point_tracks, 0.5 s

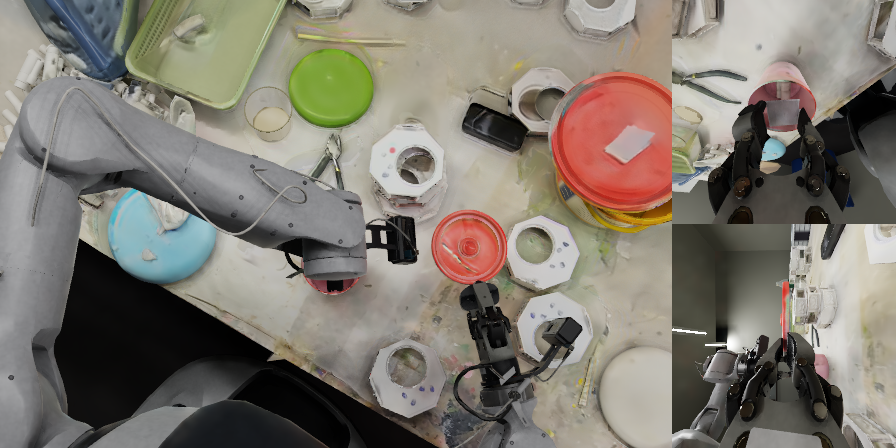R 216 95 1033, -21 -96 18, 0 19 98, 5. L -3 61 1066, 0 18 98, 7 98 -18, 40. Camera 1167, 0 -19 -98
0: (498.5, 365.6, 1.012)
1: (480.5, 285.6, 1.021)
2: (477.1, 287.2, 1.045)
10: (333.7, 252.1, 0.948)
11: (335.4, 281.9, 1.061)
12: (332.9, 244.1, 1.071)

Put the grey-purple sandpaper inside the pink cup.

0: (498.5, 365.4, 1.012)
1: (480.1, 285.7, 1.024)
2: (477.4, 287.0, 1.043)
10: (333.5, 255.9, 0.984)
11: (335.1, 283.4, 1.097)
12: (332.5, 249.6, 1.107)
